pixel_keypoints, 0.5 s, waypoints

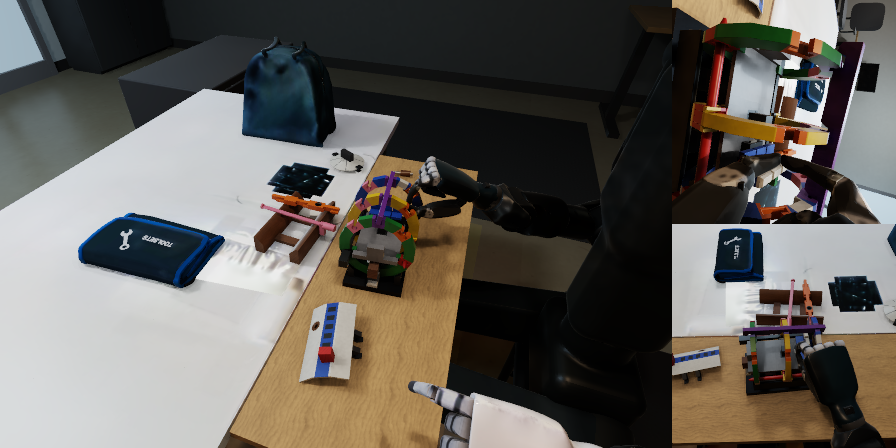R 129 -36 737, -91 34 22, -40 -67 -62, 0, tips 10 99 174, 10 121 182, -6 89 119, -24 94 123, -44 99 121. L 102 186 438, -60 -1 80, -71 -44 -55, 37, tips -14 98 176, -12 157 180, 3 103 116, 23 104 115, 41 111 118. Camera 570, 0 -77 -63

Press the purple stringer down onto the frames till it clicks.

R614392448562460470557453469r500500500 L699821500574739497606757503t500500500i500499500
